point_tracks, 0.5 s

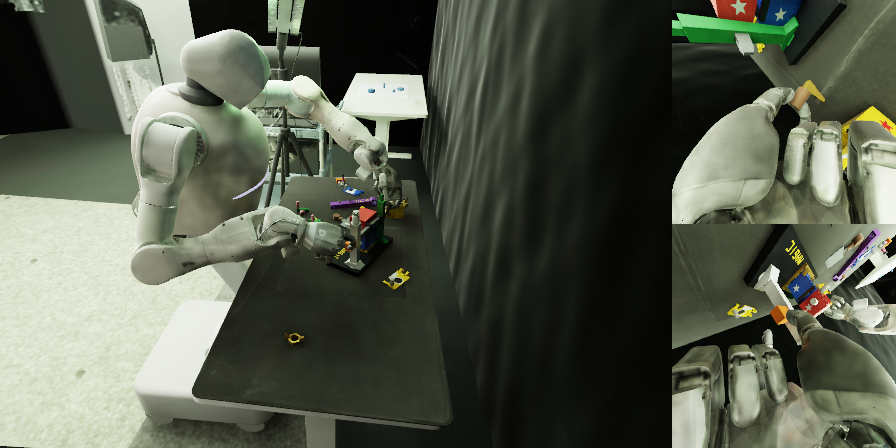R 18 64 1174, 40 39 83, -79 -31 52, 35, tips -54 -73 197, -51 -116 196, -28 -80 96, -7 -84 89, 10 -90 78. L 199 -66 1467, -9 96 -26, 59 27 76, 16, tips -41 81 192, -40 105 191, -25 77 97, -6 79 93, 13 85 83. Camera 816, 0 -85 -53
0: (324.9, 230.3, 1.074)
1: (349.6, 248.9, 1.159)
2: (334.6, 242.6, 1.188)
3: (-0.054, -0.073, 0.197)
4: (-0.051, -0.116, 0.196)
5: (-0.028, -0.080, 0.096)
6: (-0.007, -0.084, 0.089)
7: (0.010, -0.090, 0.078)
10: (392.0, 175.8, 1.499)
11: (392.5, 207.6, 1.481)
12: (387.7, 204.6, 1.453)
13: (-0.041, 0.081, 0.192)
14: (-0.040, 0.105, 0.191)
15: (-0.025, 0.077, 0.097)
16: (-0.006, 0.079, 0.093)
17: (0.013, 0.085, 0.083)

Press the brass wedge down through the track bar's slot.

0: (324.9, 230.4, 1.074)
1: (350.0, 249.0, 1.159)
2: (334.3, 242.5, 1.189)
10: (385.7, 176.1, 1.504)
11: (387.2, 202.6, 1.442)
12: (386.2, 199.1, 1.426)
